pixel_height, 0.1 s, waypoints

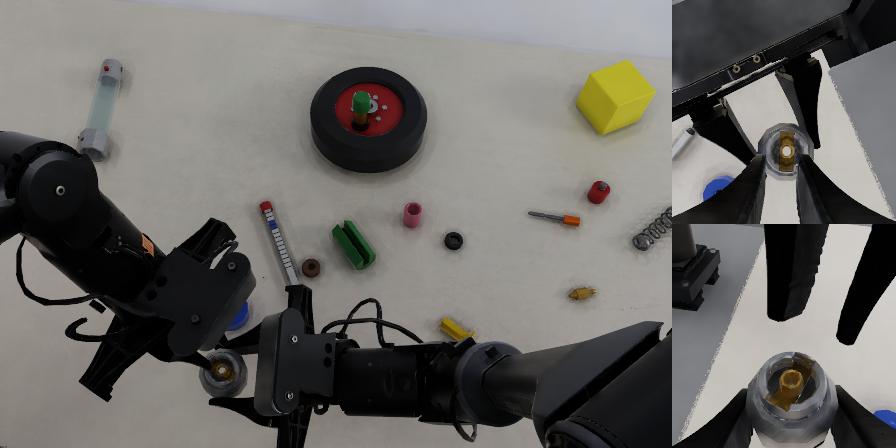R -103 634 186, -90 43 10, 5 -12 99, 44. L -114 563 191, 35 92 -17, -54 5 -84, 18. Camera 722, 0 87 49, 100 0 0

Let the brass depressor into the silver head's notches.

R229375088500500501456 L200345164501499500499
